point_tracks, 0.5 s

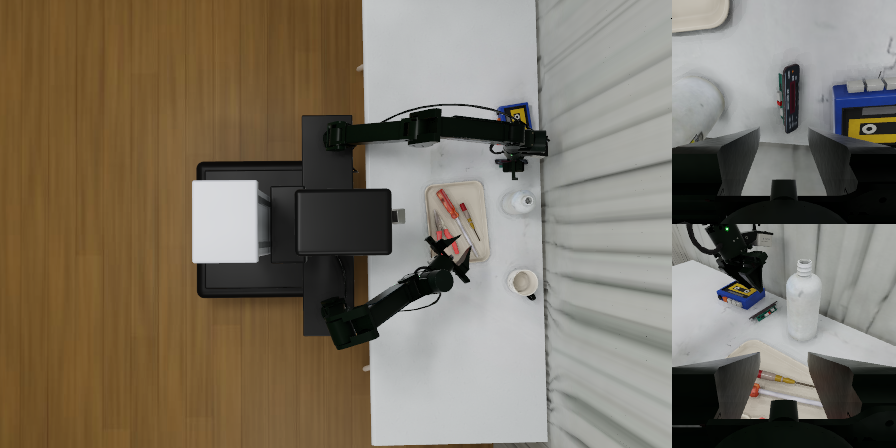R 367 54 1838, 67 -62 42, 67 74 3, 43. L 532 -199 1927, 26 17 95, 3 -99 17, 44. Camera 2009, 1 -2 -100
0: (438.7, 269.8, 1.787)
1: (456.3, 234.7, 1.837)
2: (470.8, 250.9, 1.839)
10: (512.5, 146.6, 1.813)
11: (512.1, 147.7, 1.932)
12: (512.5, 168.3, 1.921)

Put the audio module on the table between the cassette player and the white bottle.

0: (438.7, 269.8, 1.787)
1: (456.1, 234.5, 1.837)
2: (471.0, 251.1, 1.839)
10: (512.4, 146.5, 1.814)
11: (511.9, 147.5, 1.934)
12: (512.3, 168.2, 1.923)
